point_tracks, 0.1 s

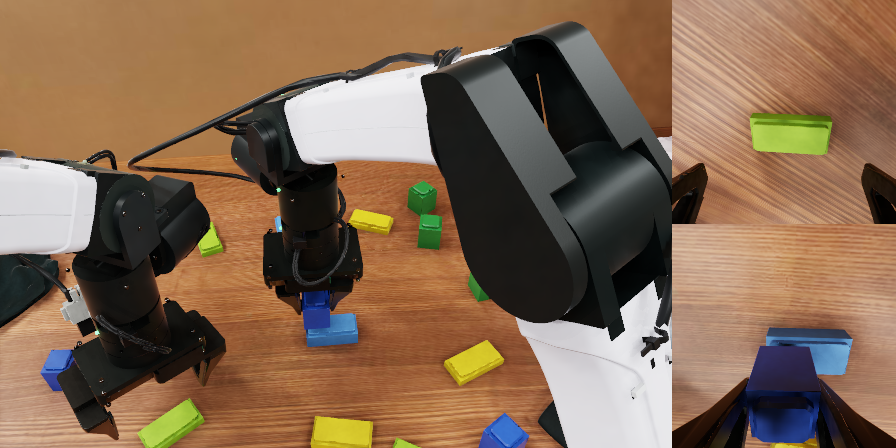R -24 92 619, 2 73 68, 100 -8 6, 31. L -180 180 539, 0 80 60, 76 -39 52, 93. Camera 543, -3 -75 -66
0: (310.4, 228.6, 0.538)
1: (293.8, 305.4, 0.618)
2: (337.2, 301.7, 0.621)
10: (130.9, 319.3, 0.467)
11: (207.8, 371.7, 0.568)
12: (103.3, 434.5, 0.510)

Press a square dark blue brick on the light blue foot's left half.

0: (312.3, 232.2, 0.538)
1: (300.4, 308.3, 0.619)
2: (334.8, 305.4, 0.621)
10: (130.6, 319.2, 0.467)
11: (207.8, 371.4, 0.569)
12: (102.9, 434.5, 0.510)
